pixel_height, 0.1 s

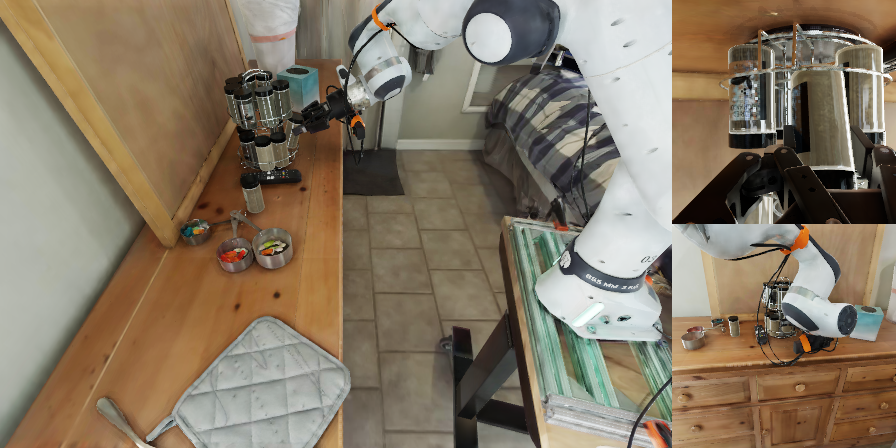R -122 444 871, -90 37 -22, 23 -1 -97, 43. Camera 545, -1 69 73, 100 1 0

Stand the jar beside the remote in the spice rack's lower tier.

R294130092504501484460
